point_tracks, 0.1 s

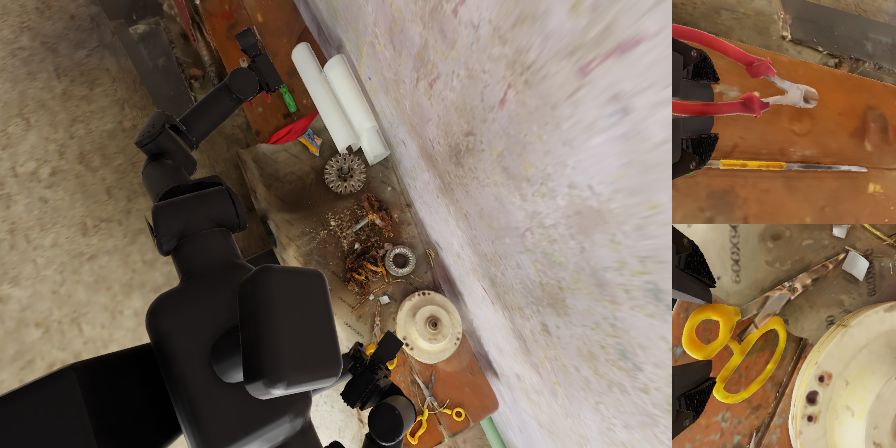R 105 389 1034, 20 10 97, 76 61 -22, 51. L -245 -465 1173, -25 -25 94, 85 -52 9, 13. Camera 1130, 0 -19 -98
0: (367.2, 369.0, 0.918)
1: (362.6, 348.4, 1.042)
2: (381.6, 365.4, 1.026)
10: (264.3, 79.0, 1.060)
11: (266.4, 81.5, 1.174)
12: (257.9, 86.3, 1.171)

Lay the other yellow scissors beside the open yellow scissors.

0: (367.1, 369.0, 0.918)
1: (367.8, 353.2, 1.038)
2: (376.0, 360.5, 1.031)
10: (263.7, 78.9, 1.061)
11: (263.9, 82.3, 1.174)
12: (258.6, 85.2, 1.172)
